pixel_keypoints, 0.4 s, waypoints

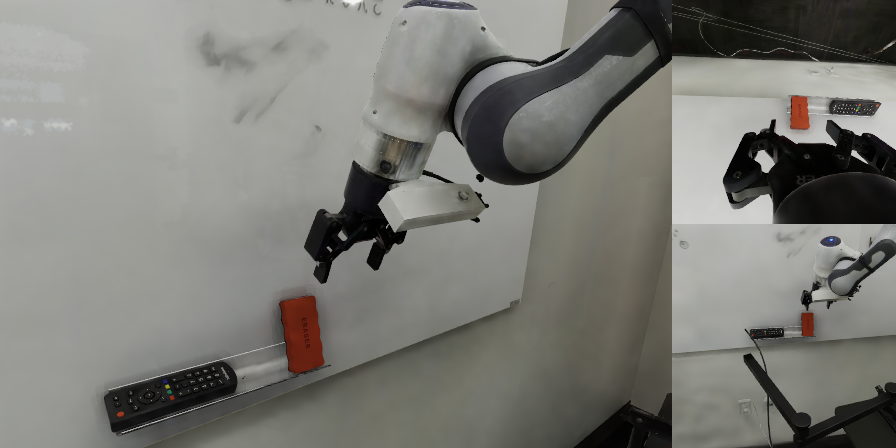R 15 68 584, -25 83 51, -80 12 -59, 88. Camera 574, 5 -97 -23

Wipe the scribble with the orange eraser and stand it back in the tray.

R515523543517606544455626550
